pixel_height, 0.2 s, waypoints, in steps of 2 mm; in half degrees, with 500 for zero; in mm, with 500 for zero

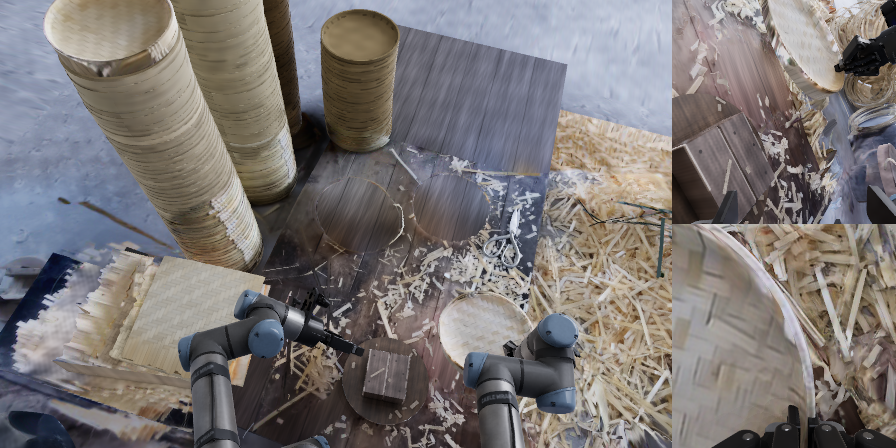R 467 1345 385, 0 100 0, 57 0 -82, 7. L 50 1280 424, 85 50 -17, 37 -79 -49, 88. Camera 1502, 0 85 53, 100 0 0

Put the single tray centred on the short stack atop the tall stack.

R517371084500500500493 L356349111500500500500
